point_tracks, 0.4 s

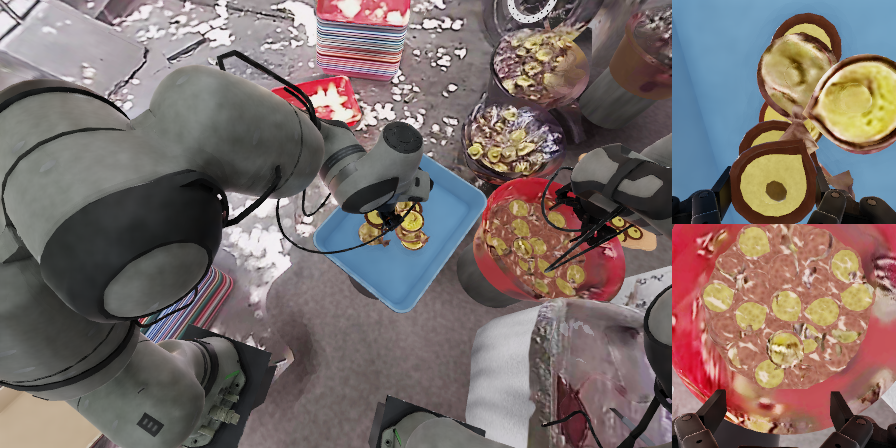R 574 1 800, -1 39 92, 29 88 -37, 87. L 109 -21 844, 1 35 93, 60 74 -29, 65. Camera 1309, 0 -39 -92
0: (599.2, 203.2, 0.690)
1: (551.1, 206.2, 0.820)
2: (574.6, 243.7, 0.780)
10: (382.4, 196.6, 0.732)
11: (387.2, 228.1, 0.832)
12: (366.7, 204.6, 0.856)

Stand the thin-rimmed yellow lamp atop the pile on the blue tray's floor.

0: (599.2, 203.2, 0.690)
1: (551.0, 206.2, 0.820)
2: (574.6, 243.8, 0.780)
10: (380.0, 183.8, 0.679)
11: (380.1, 213.0, 0.785)
12: (368.6, 199.9, 0.798)
